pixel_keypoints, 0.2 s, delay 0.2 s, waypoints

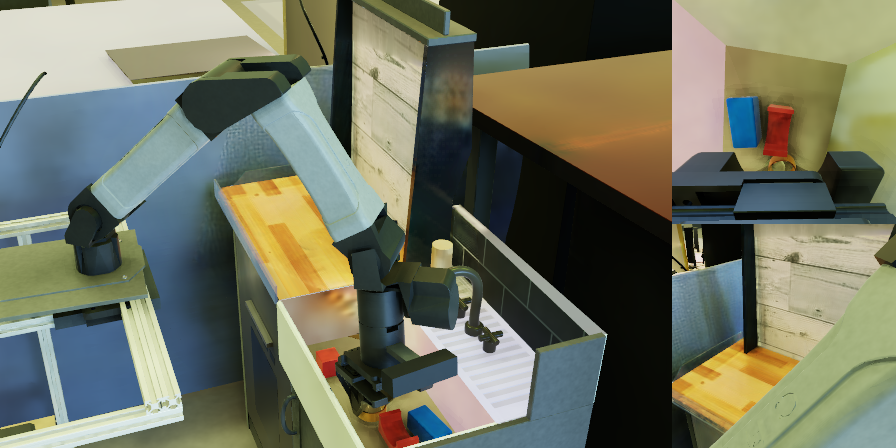R 45 241 1108, 7 94 34, -88 22 -42, 36. Camera 761, 0 -88 -48

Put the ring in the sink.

R529649500554756502513778499
